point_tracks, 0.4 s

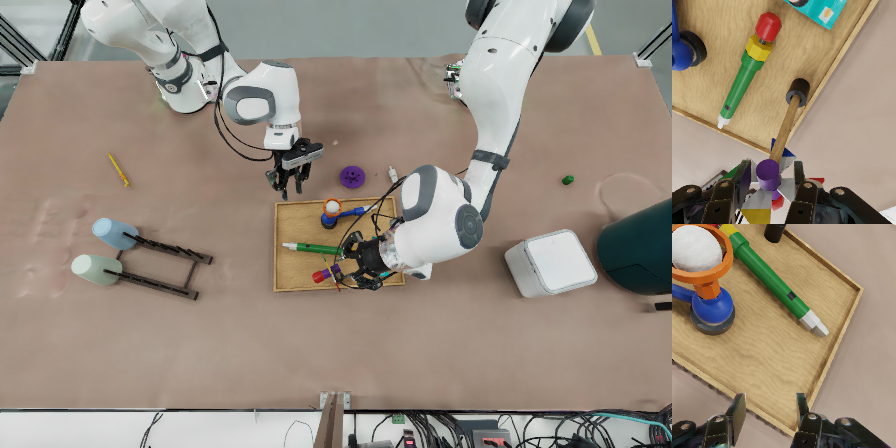R -133 -91 937, 0 78 63, -77 40 -50, 43. L 22 107 772, -55 30 78, 40 91 -7, 36. Camera 933, -2 -34 -94
0: (287.2, 156.2, 0.862)
1: (299.9, 189.5, 0.953)
2: (282.1, 197.0, 0.922)
10: (376.9, 257.1, 0.679)
11: (349.8, 278.6, 0.770)
12: (340.5, 257.4, 0.774)

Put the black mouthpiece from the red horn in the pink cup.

0: (281.3, 151.6, 0.846)
1: (294.0, 177.5, 0.956)
2: (280.9, 190.1, 0.925)
10: (388.4, 249.0, 0.647)
11: (359.0, 272.0, 0.739)
12: (349.4, 250.0, 0.744)
